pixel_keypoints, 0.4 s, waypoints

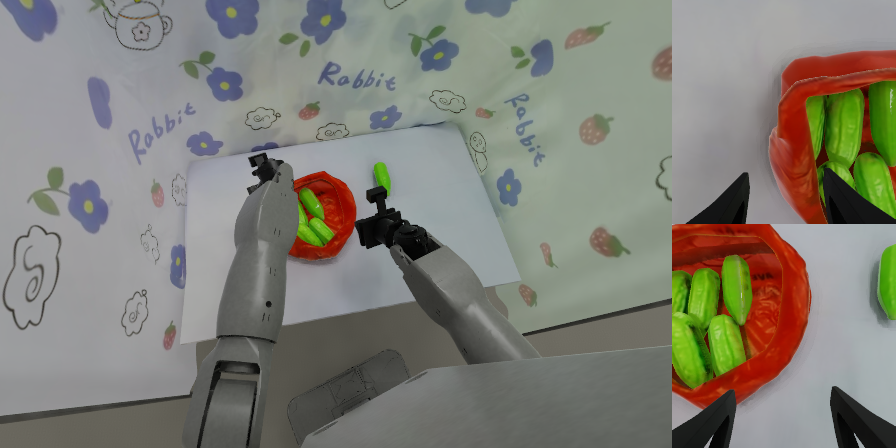R 83 -7 869, -35 -25 91, 91 -31 27, 59. L -173 -60 880, -23 15 96, 89 -36 27, 44. Base. Head -26 65. Camera 954, 0 -42 -91

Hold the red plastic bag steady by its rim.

R554514500517504499545488501 L440449577446462567424478558 B500500500
